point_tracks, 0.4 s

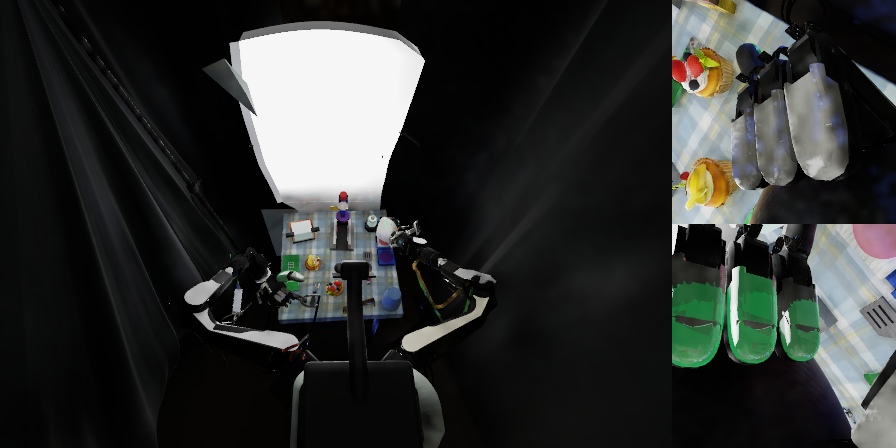R 256 41 1372, 13 39 91, 76 55 -35, 75, tips 46 128 71, 58 31 86, 27 85 -5, 45 78 -12, 57 80 -32. L -123 248 1150, 98 -12 15, 1 82 57, 89, tips 31 -132 75, 37 -17 85, 18 -76 6, 34 -76 -8, 49 -75 -21. Camera 1256, 0 -55 -84
0: (395.7, 222.6, 1.263)
1: (385.7, 227.5, 1.389)
2: (403.7, 239.6, 1.355)
3: (0.046, 0.128, 0.071)
4: (0.058, 0.031, 0.086)
5: (0.027, 0.085, -0.005)
6: (0.045, 0.078, -0.012)
7: (0.057, 0.080, -0.032)
10: (269.0, 296.6, 1.131)
11: (303.3, 301.7, 1.181)
12: (301.2, 281.0, 1.118)
13: (0.031, -0.132, 0.075)
14: (0.037, -0.017, 0.085)
15: (0.018, -0.076, 0.006)
16: (0.034, -0.076, -0.008)
17: (0.049, -0.075, -0.021)

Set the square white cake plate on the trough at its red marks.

0: (395.1, 227.6, 1.266)
1: (383.9, 229.9, 1.394)
2: (405.6, 238.5, 1.368)
4: (0.058, 0.032, 0.086)
10: (268.8, 304.8, 1.116)
11: (302.3, 310.5, 1.176)
12: (300.7, 283.9, 1.136)
14: (0.037, -0.018, 0.085)
